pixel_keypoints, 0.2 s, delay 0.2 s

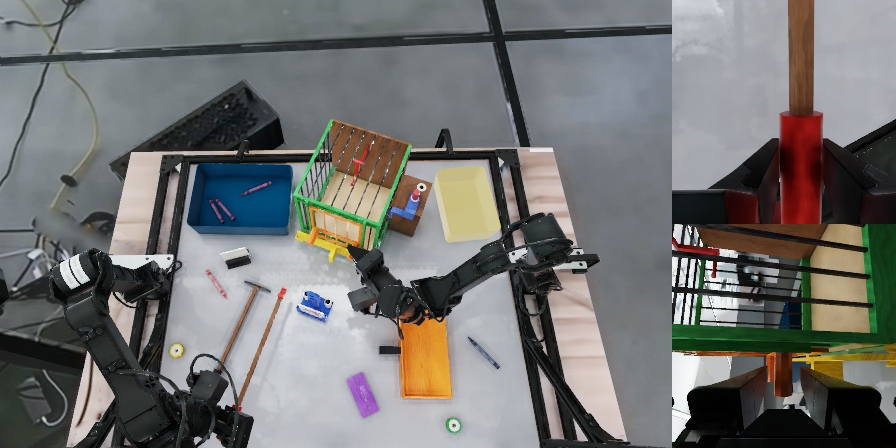R 39 65 959, -63 -63 46, 19 45 87, 31. L -211 395 855, 42 34 84, 87 9 -48, 21. Camera 1026, -1 -40 -92

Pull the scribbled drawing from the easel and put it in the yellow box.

R563613484524549482528564489 L375756581414759578407756565
